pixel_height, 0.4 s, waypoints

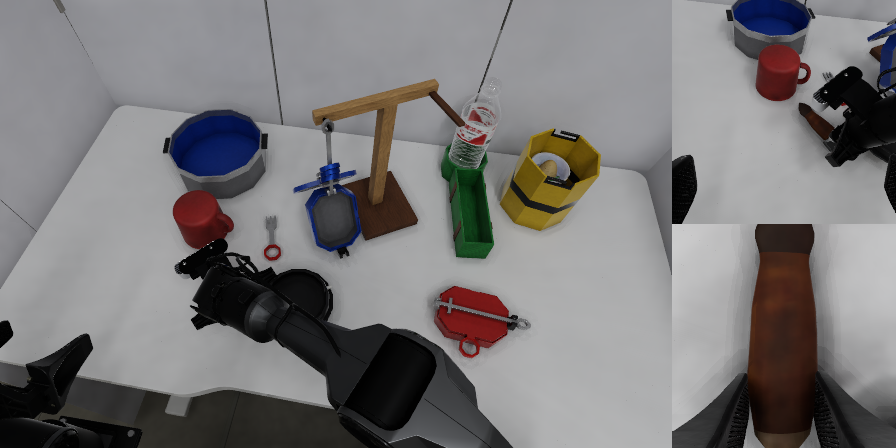R -168 699 286, -13 93 35, 82 -10 57, 32. L -321 459 140, 23 54 81, 97 -14 -18, 100. Camera 716, 0 85 53, 100 0 0

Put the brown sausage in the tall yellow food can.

R242285089500491494495 L067322240484507504445
